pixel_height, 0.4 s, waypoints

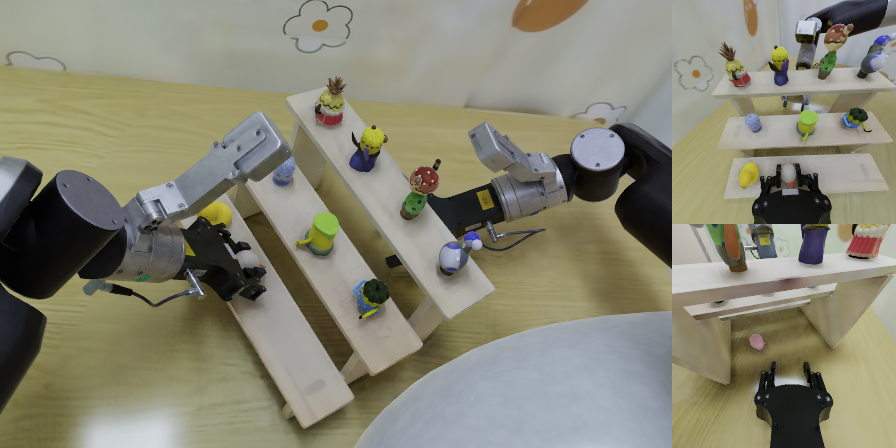R 222 666 447, -85 48 -21, -24 -1 97, 51. L 42 626 366, 60 70 40, 56 0 -83, 26. Camera 701, 18 81 56, 98 -22 0

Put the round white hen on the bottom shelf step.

R393238034500500500499 L244264071500500501474
